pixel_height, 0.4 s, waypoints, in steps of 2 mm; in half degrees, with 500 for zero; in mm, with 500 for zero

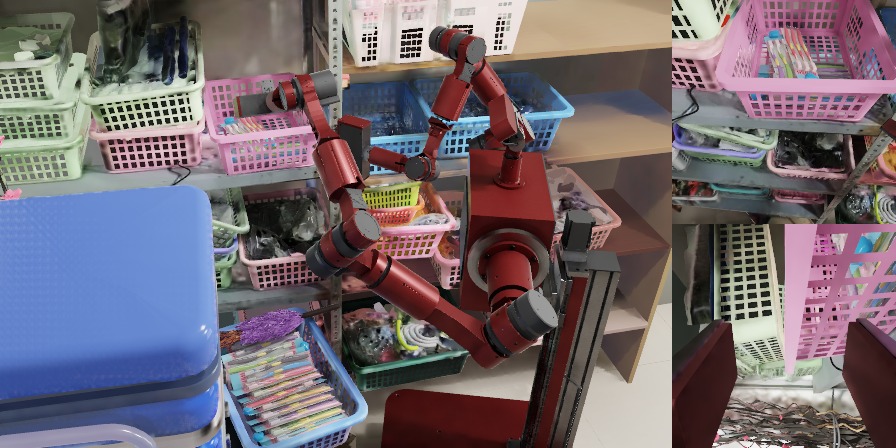R -46 885 1691, -84 0 54, 0 100 0, 42. L -163 721 1531, -24 48 84, 96 -1 28, 90. Camera 2012, 0 56 83, 100 0 0

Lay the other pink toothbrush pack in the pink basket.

done
